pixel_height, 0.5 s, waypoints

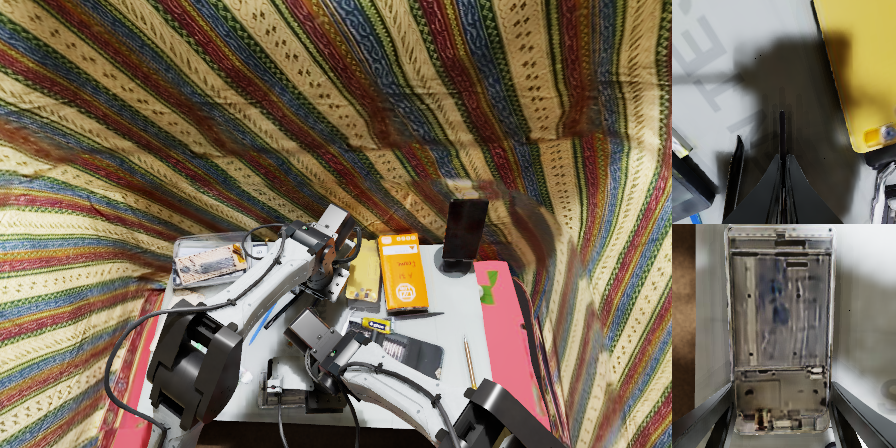R -61 827 129, -31 95 -3, -6 1 100, 66. L -47 828 322, 5 99 9, 87 0 -49, 5. Camera 847, -2 87 50, 100 3 0

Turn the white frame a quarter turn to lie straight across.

R314385016501500502489 L324289015500500500495
